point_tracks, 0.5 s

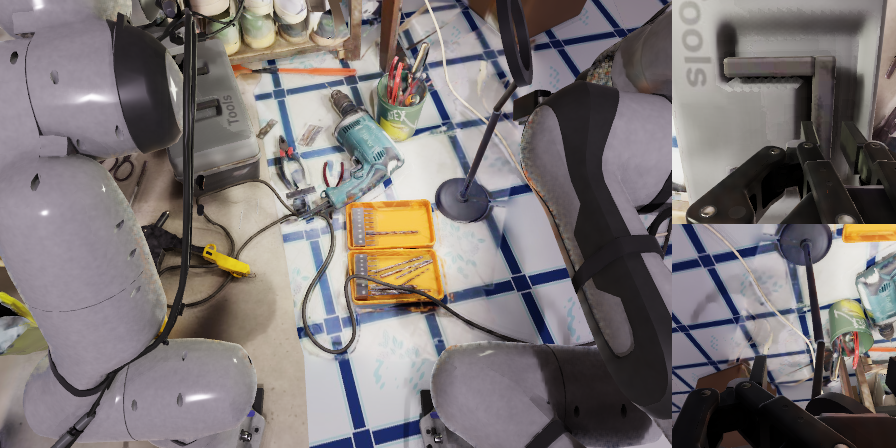R 303 -146 655, 1 -3 100, -100 0 1, 89. L -343 -291 992, 1 50 87, -95 28 -15, 26. Camera 919, -1 -49 -87
0: (602.5, 97.6, 0.535)
1: (594.0, 118.2, 0.654)
2: (515.2, 118.4, 0.655)
10: (152.9, 37.2, 0.888)
11: (161.7, 87.8, 0.989)
12: (183.7, 82.7, 0.995)

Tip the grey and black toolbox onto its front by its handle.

10: (158.6, 50.6, 0.919)
11: (166.6, 98.3, 1.020)
12: (188.1, 92.8, 1.027)
